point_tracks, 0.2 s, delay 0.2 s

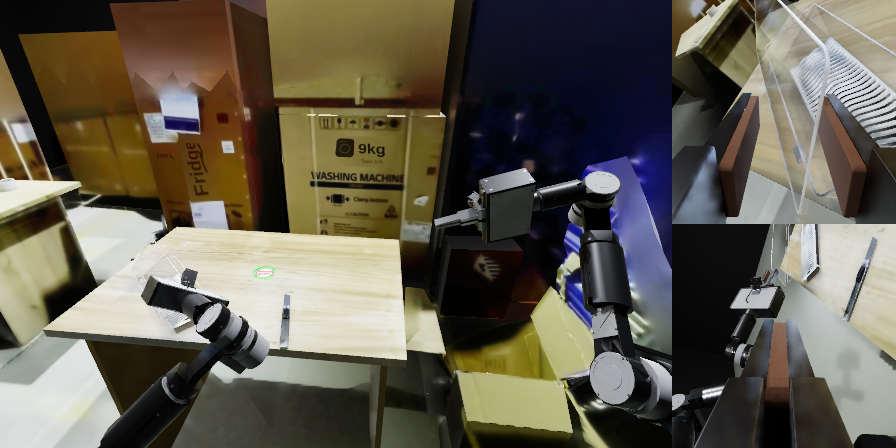R 218 -2 658, -95 24 21, 31 68 66, 0. L -376 147 737, -62 -2 78, 72 39 58, 25. Base. Camera 601, -1 -90 -44
0: (503.6, 208.5, 0.633)
1: (441.4, 219.6, 0.651)
2: (442.3, 226.3, 0.664)
10: (185.9, 298.6, 0.643)
11: (182.4, 290.6, 0.750)
12: (162.6, 285.3, 0.724)
base: (0.000, 0.000, 0.000)

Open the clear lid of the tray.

0: (503.6, 208.6, 0.633)
1: (441.4, 219.7, 0.651)
2: (442.3, 226.3, 0.664)
10: (172.2, 296.3, 0.624)
11: (172.5, 289.5, 0.732)
12: (150.6, 289.0, 0.706)
